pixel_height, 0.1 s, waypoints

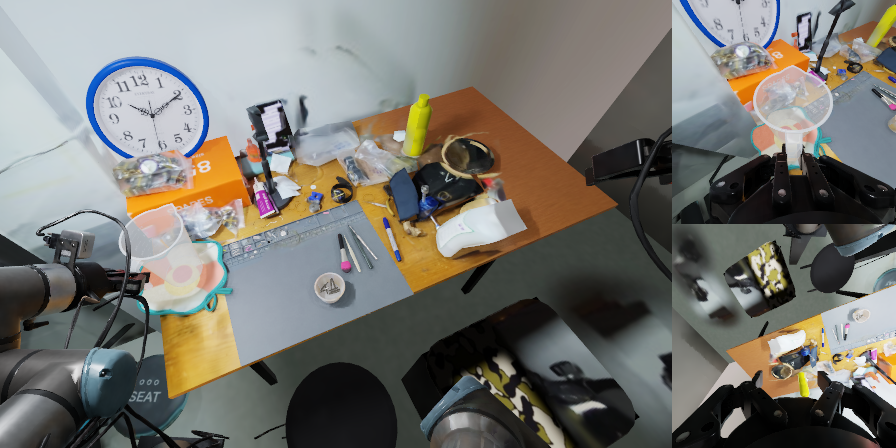R 371 311 291, 3 88 48, -100 2 1, 88. L -416 593 292, 11 85 52, 98 0 -21, 20. Camera 750, -1 82 58, 100 2 0

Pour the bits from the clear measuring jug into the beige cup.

L141279147498501499480
